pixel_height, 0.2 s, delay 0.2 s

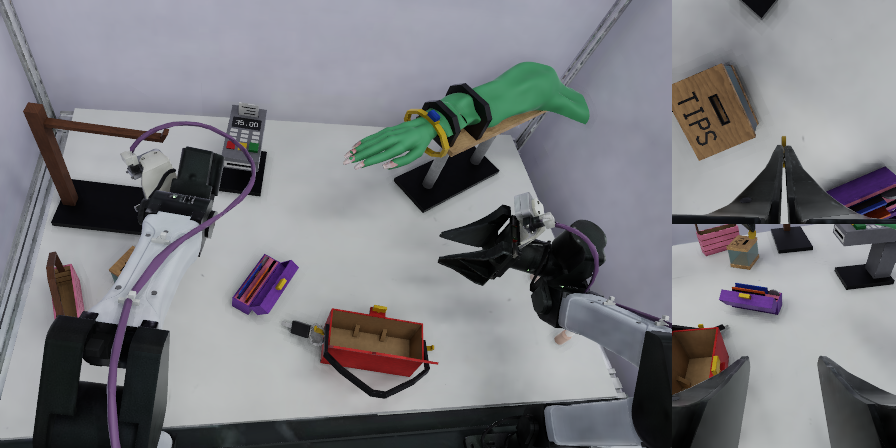R 318 653 456, -98 -3 20, 20 1 98, 50. L -145 731 471, -39 75 53, 76 -6 65, 3. Camera 859, 15 80 58, 98 -18 0

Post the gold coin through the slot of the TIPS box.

R449246205500500500499 L143243119494464501497
